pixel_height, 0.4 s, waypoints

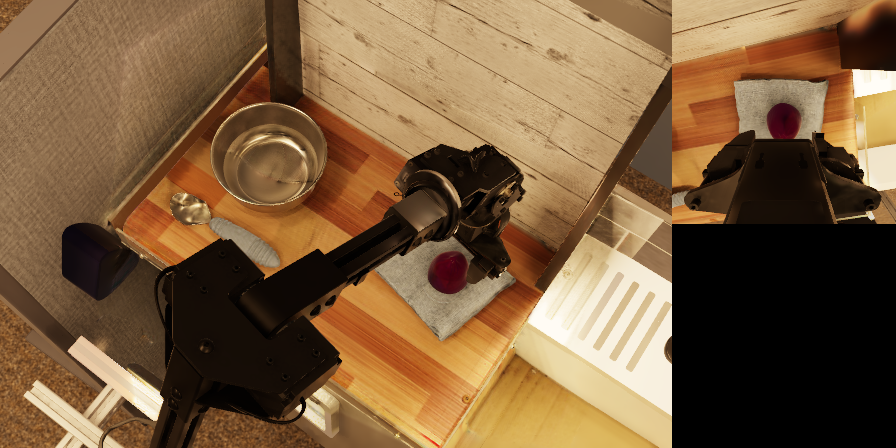R 113 778 309, -2 100 0, 68 1 -74, 48. Camera 856, 0 92 40, 100 0 0

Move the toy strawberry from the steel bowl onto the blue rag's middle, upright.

R459247081501500499501
